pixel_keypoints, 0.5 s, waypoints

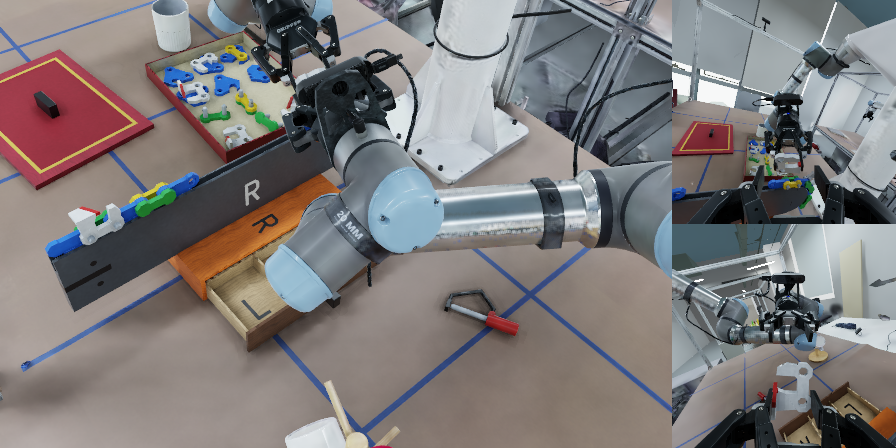R -32 -211 973, 37 87 -32, -92 40 1, 52. L -18 -181 876, -29 -56 78, 91 -42 3, 69. Camera 904, 7 -66 -75

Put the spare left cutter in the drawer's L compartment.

R449201481489281472469295470 L512362501516281500457322501
